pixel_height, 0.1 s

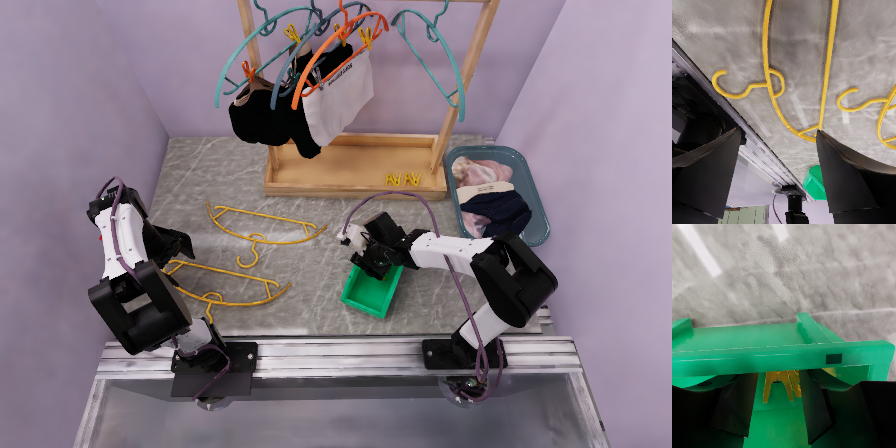R 106 931 431, -41 87 27, 43 -8 90, 36. L -369 815 370, 1 100 -1, 32 1 95, 69. Camera 954, 1 85 52, 100 -1 0

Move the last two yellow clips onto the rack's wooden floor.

R371266023500500500494 L180269138500500500501
